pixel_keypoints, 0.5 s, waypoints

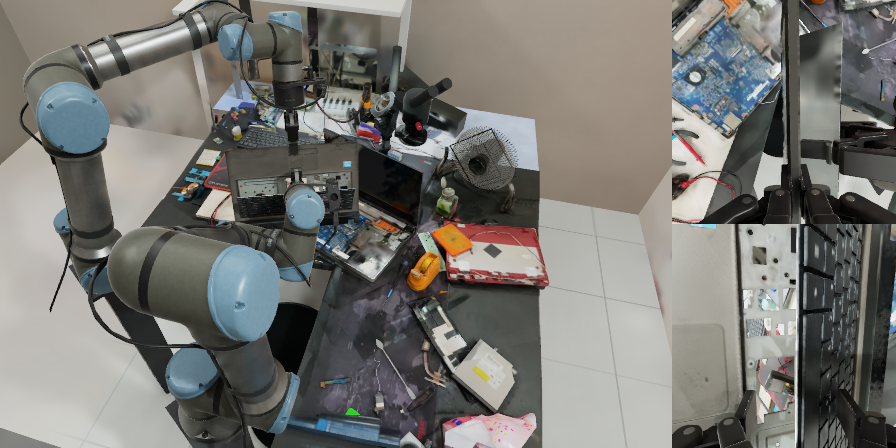R -103 -83 1253, -12 -17 98, 8 98 18, 66. L -109 -194 1227, 4 89 45, 13 44 -89, 8. Camera 1112, 0 -68 -73

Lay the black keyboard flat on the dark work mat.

R462436485461440497463468478 L454319500458390503458387497
